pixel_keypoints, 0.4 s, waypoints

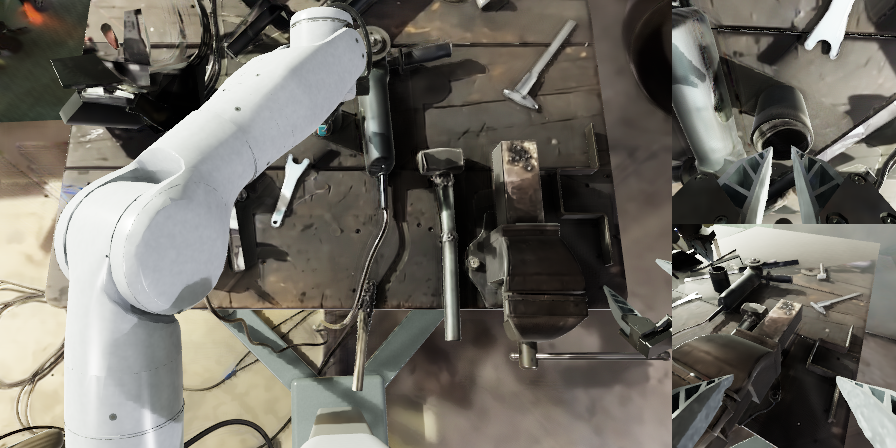R 402 73 689, -33 -56 76, 91 -41 10, 82. L -24 -213 855, -2 -6 100, -100 3 -1, 15. Camera 888, 0 -26 -97

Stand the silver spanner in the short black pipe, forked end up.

L460330493447358495484366493
